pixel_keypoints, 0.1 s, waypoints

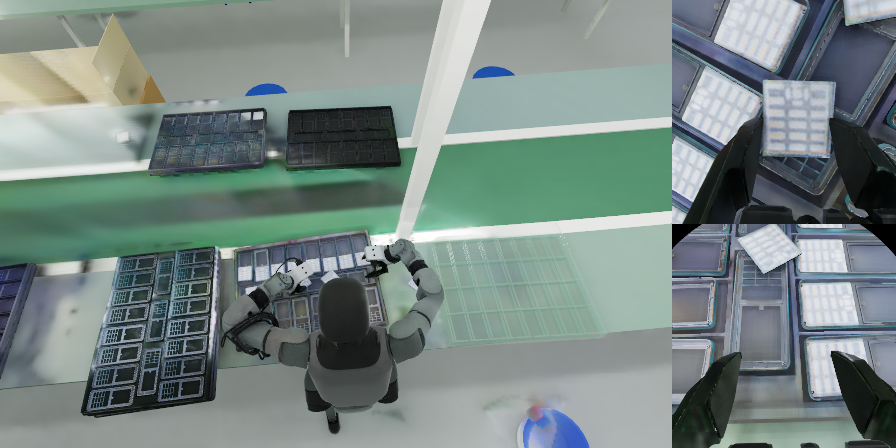R 110 156 1204, -68 45 58, -13 -85 51, 65. L -129 211 1201, 31 14 94, 55 78 -30, 46. Camera 1161, -3 -50 -87

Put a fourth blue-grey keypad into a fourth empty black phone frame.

R555544501531572510529555493 L450588500468596501461577499
